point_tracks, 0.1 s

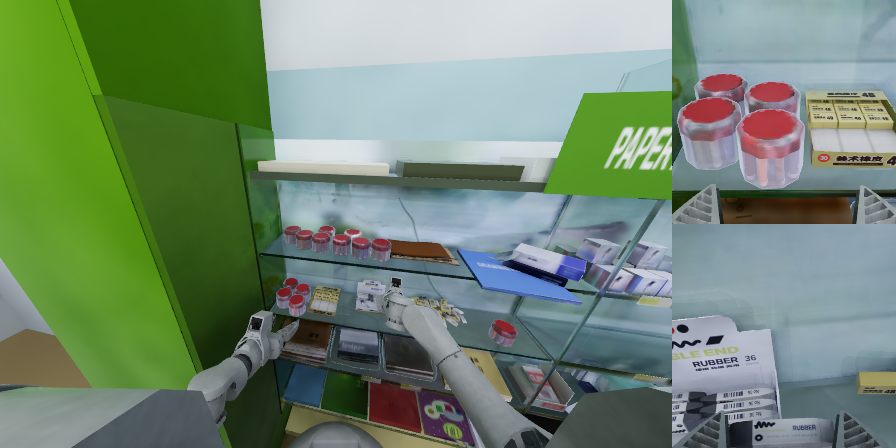R 228 335 834, 15 28 95, 97 16 -21, 63. L -183 352 679, 17 8 98, 98 9 -17, 79. Base. Camera 675, 2 -93 -36
0: (390.6, 302.5, 0.720)
1: (377.9, 297.2, 0.842)
2: (396.9, 301.8, 0.825)
10: (268.1, 338.7, 0.561)
11: (298.4, 323.8, 0.670)
12: (272.8, 319.0, 0.688)
base: (0.000, 0.000, 0.000)

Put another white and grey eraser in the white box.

0: (383.0, 299.9, 0.733)
1: (372.0, 295.0, 0.855)
2: (389.4, 299.6, 0.839)
10: (268.1, 338.7, 0.561)
11: (298.4, 323.9, 0.671)
12: (272.9, 319.0, 0.688)
